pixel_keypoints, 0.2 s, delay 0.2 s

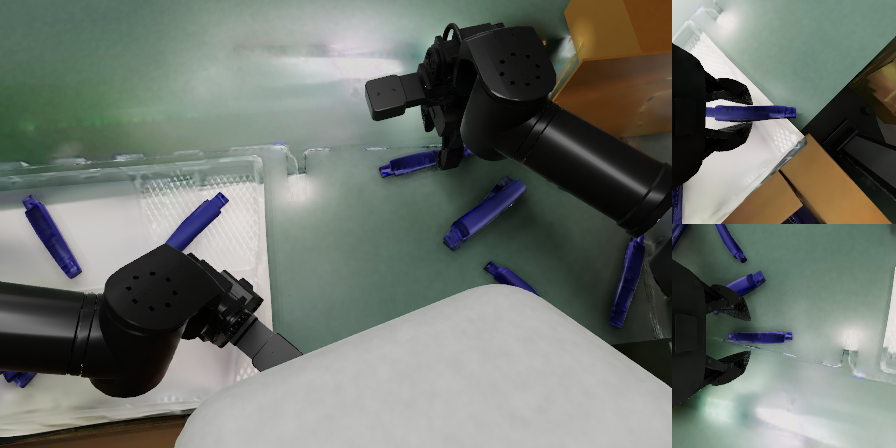R 165 -130 876, 0 30 96, -24 -93 29, 59. L -148 150 811, 0 30 95, -64 74 -23, 34. Camera 869, 0 -30 -95

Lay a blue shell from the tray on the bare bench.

R613330500605414501591355499 L440613504443639508452623499
